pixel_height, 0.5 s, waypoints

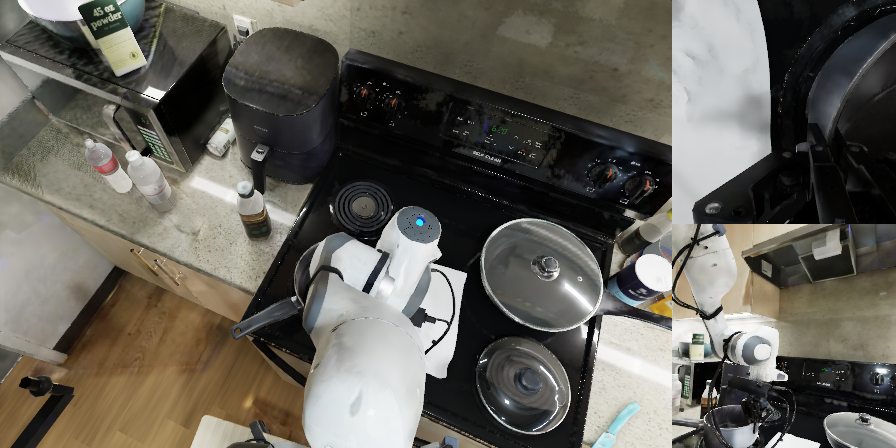R 88 919 309, -10 99 2, -96 -11 26, 7. Camera 1036, 0 89 46, 100 0 0

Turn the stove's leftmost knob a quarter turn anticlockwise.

R376291115500500499529
